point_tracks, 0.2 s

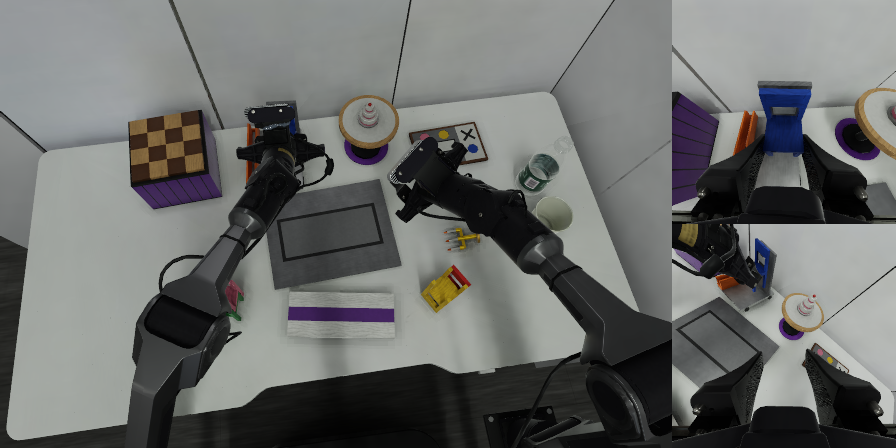R 125 -91 770, -39 -33 86, 64 -77 -1, 53. L -104 -168 875, -3 -47 88, 100 -4 2, 46. Camera 860, 0 -37 -93
0: (449.2, 190.5, 0.667)
1: (394.0, 188.4, 0.770)
2: (420.8, 156.2, 0.770)
10: (279.1, 160.4, 0.769)
11: (300.3, 139.5, 0.876)
12: (267.4, 140.6, 0.875)

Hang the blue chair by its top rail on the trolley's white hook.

0: (449.4, 190.4, 0.667)
1: (394.1, 188.3, 0.770)
2: (420.9, 156.1, 0.770)
10: (279.3, 159.3, 0.769)
11: (298.6, 138.2, 0.875)
12: (268.9, 139.3, 0.874)
